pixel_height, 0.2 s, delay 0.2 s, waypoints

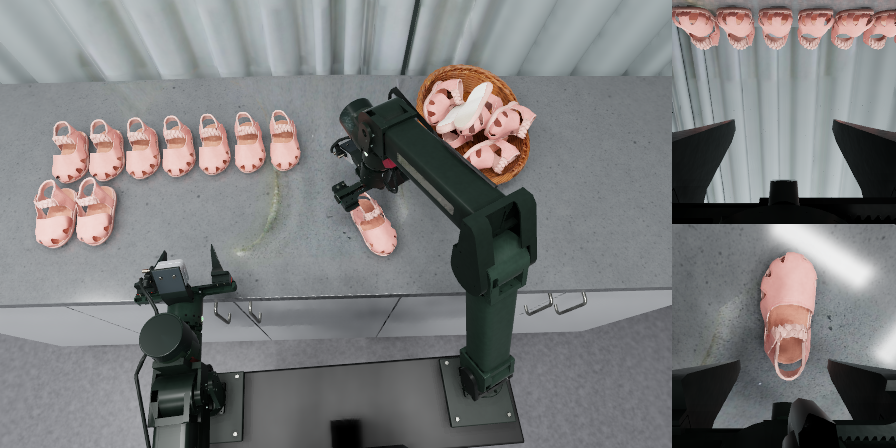R 75 720 391, 0 100 3, -86 1 -51, 84. L -269 684 250, -14 12 98, -99 0 -14, 84. Camera 823, 0 91 41, 100 0 0

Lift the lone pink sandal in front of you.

R370199094495499499500 L189255140
